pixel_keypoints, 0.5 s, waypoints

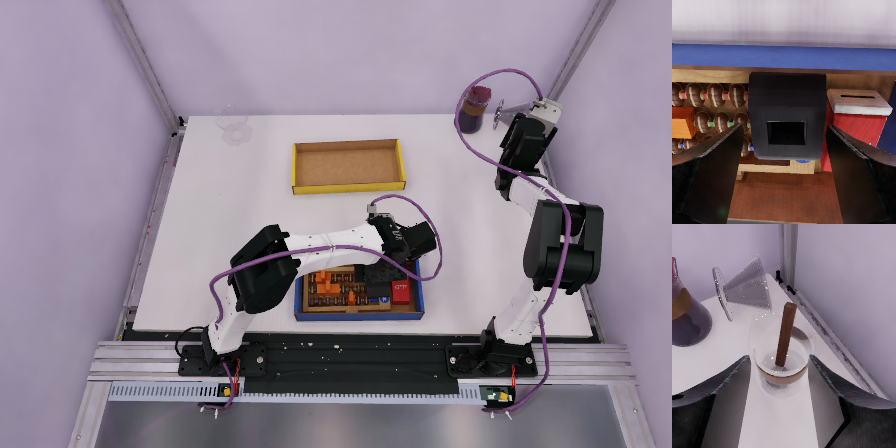R 488 -223 1015, 53 -63 56, 84 46 -29, 44. L 99 127 976, -3 14 99, 100 -3 3, 67. Camera 966, -2 -49 -87

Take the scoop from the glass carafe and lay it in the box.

R668387549683353538701370535 L539544453551549459517550459
